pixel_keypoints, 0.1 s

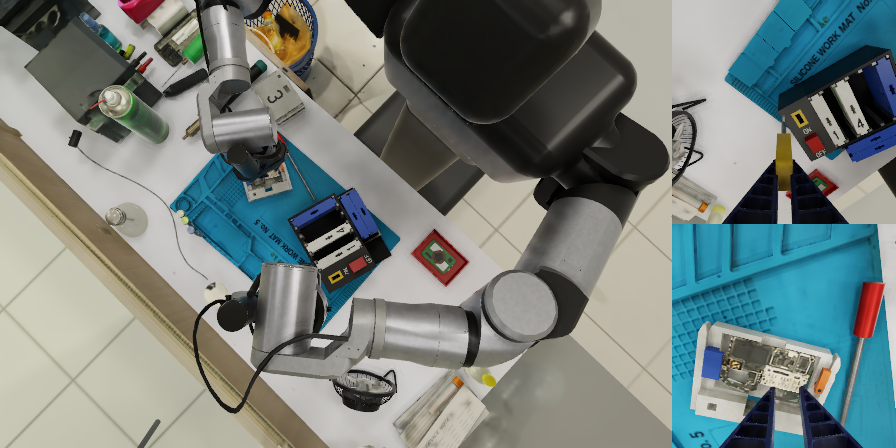R -156 -125 1023, -1 7 100, 84 -55 4, 20. L -47 131 779, 0 8 100, 1 -100 8, 11. Camera 1051, 0 -8 -100

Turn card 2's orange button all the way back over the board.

R435402502436423502448415502 L469619500474600500474617501
